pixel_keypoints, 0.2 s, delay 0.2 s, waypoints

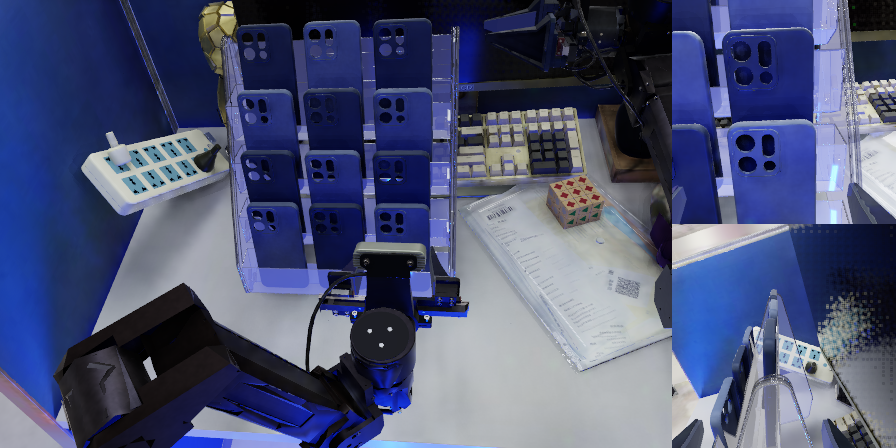R 194 -234 775, -99 -5 15, 16 -51 85, 63. L 75 38 774, 14 -73 66, 98 3 -17, 79. Camera 766, -12 -66 -74

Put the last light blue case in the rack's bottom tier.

R761211489660223487657195492 L551673497599549499521545497
